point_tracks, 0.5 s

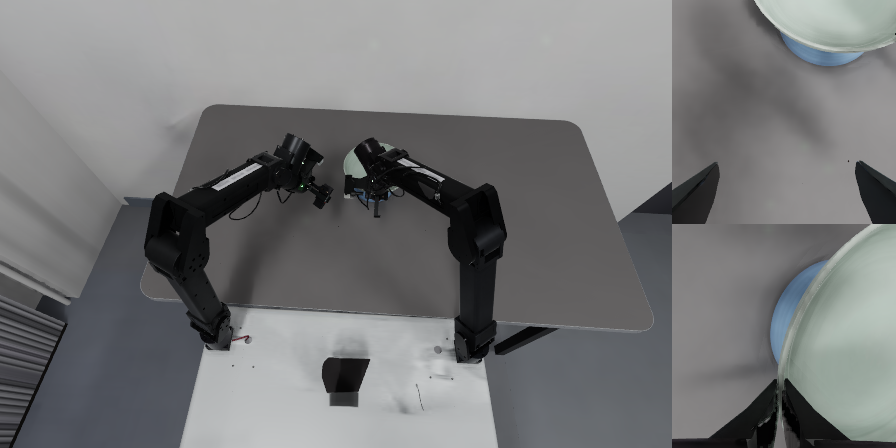R 115 -92 1016, 3 14 99, 8 -99 14, 3. L -57 -98 961, 37 5 93, 76 55 -33, 80. Camera 911, 1 -52 -86
0: (380.0, 180.9, 0.898)
1: (375.9, 195.8, 1.015)
2: (376.4, 188.1, 1.018)
10: (294.0, 180.4, 0.850)
11: (328.9, 197.6, 0.945)
12: (301.5, 178.4, 0.978)

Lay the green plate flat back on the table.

0: (382.9, 182.7, 0.881)
1: (378.3, 197.2, 0.998)
2: (378.7, 190.3, 1.001)
10: (294.0, 180.4, 0.850)
11: (329.0, 197.6, 0.945)
12: (301.5, 178.4, 0.978)
